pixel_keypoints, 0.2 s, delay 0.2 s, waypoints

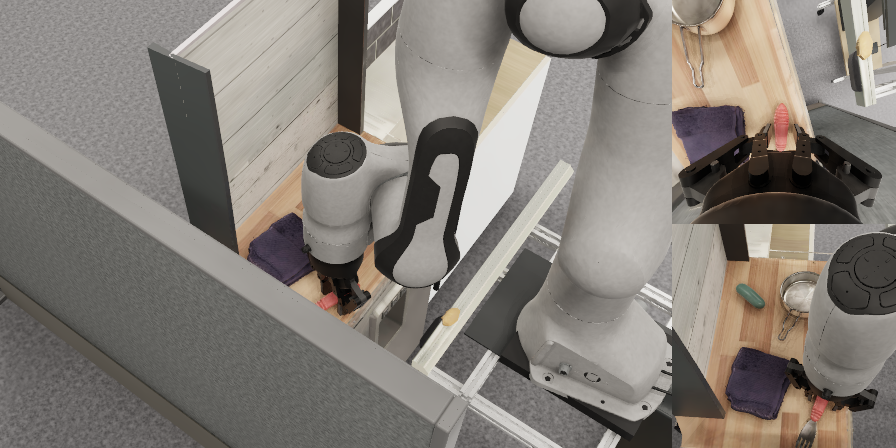R 1 106 1252, 0 57 82, 57 67 -47, 35. Camera 1109, 0 -57 -82

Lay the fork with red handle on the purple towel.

R500542502490588501509625502
